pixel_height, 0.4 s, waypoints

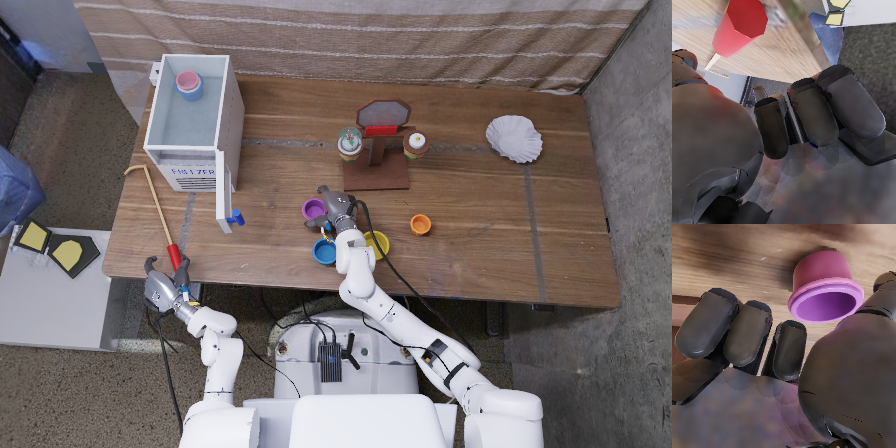R -40 1172 515, -39 91 16, -38 0 -93, 92, tips -63 -112 232, -67 -221 232, -22 -142 136, 2 -144 130, 17 -149 127. L -441 1170 363, -6 71 70, -100 0 -8, 63, tips -79 134 216, -80 209 217, -40 149 120, -16 154 117, 1 158 112. Camera 1221, 1 93 38, 100 -1 0

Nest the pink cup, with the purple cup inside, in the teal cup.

R318213038500500500502t500500500i500500500m500500500l500500500 L171261051500500500499t500500500i500500500l500500500
